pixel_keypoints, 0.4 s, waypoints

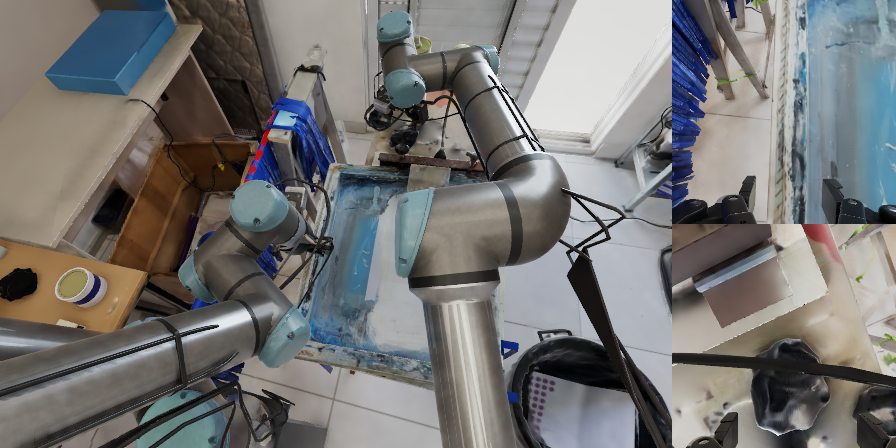R 195 -292 987, 24 38 89, -76 -50 41, 88. L -60 60 783, 18 29 94, 97 9 -21, 53. Camera 752, -13 -52 -84

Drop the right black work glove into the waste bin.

R564308509583364507553343508 L459519500488541501460536499
